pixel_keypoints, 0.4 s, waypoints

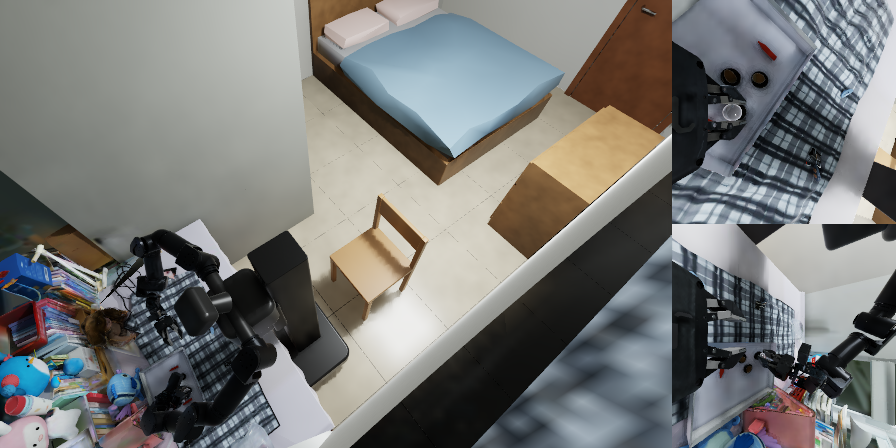R -762 555 1635, 54 84 -1, -81 51 -30, 43. L -712 795 1634, 16 14 98, 92 33 -20, 27. Camera 1846, 0 -51 -86

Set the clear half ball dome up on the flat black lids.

R328641500349666501334681498 L336761501357751500347743502
